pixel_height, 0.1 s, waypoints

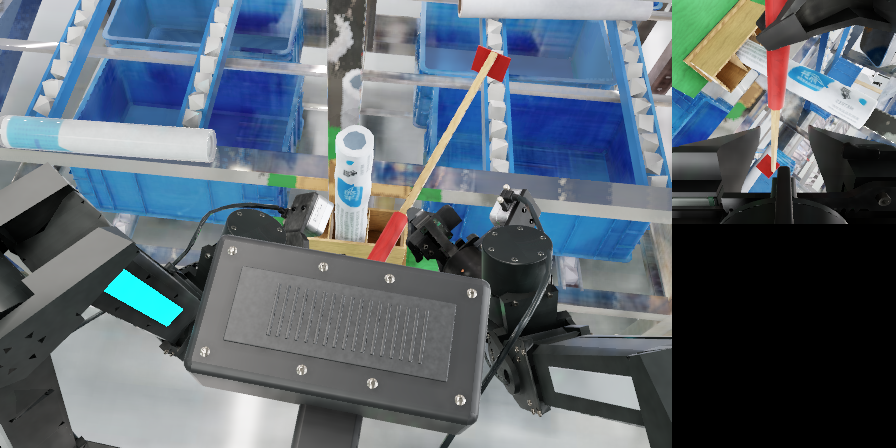R 104 711 319, -36 53 76, -56 -78 28, 48. L 34 750 272, 81 52 26, -58 77 27, 20. Camera 767, 0 91 42, 100 0 0

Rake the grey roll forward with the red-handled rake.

R418224048500502499499 L374263024503496498480
